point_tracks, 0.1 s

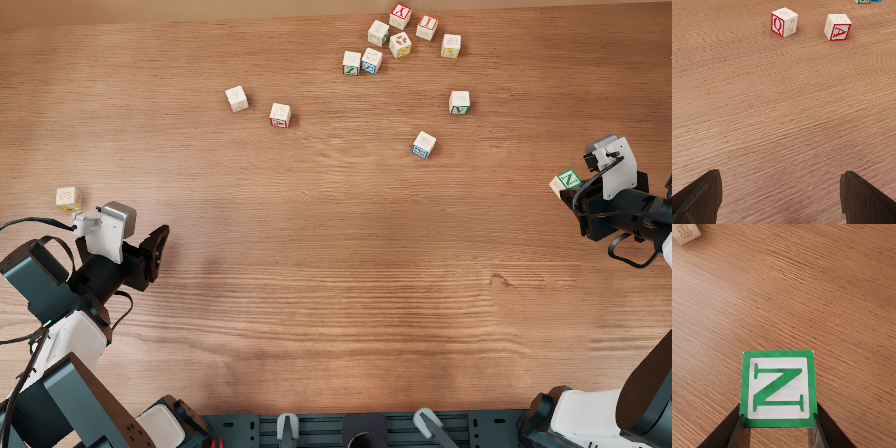R 359 -48 855, -35 -29 89, 89 -41 21, 29. L -287 4 857, 35 -64 68, 93 32 -18, 59. Camera 901, 0 -33 -95
0: (640.2, 214.2, 0.748)
1: (561.4, 198.5, 0.850)
2: (587.1, 185.6, 0.860)
10: (95.2, 282.8, 0.775)
11: (169.3, 235.0, 0.850)
12: (123.7, 218.0, 0.864)

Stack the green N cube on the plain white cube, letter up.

0: (620.7, 206.9, 0.735)
1: (540.9, 193.4, 0.833)
2: (558.7, 178.9, 0.841)
10: (98.8, 272.1, 0.765)
11: (180.3, 230.8, 0.833)
12: (136.9, 205.4, 0.848)
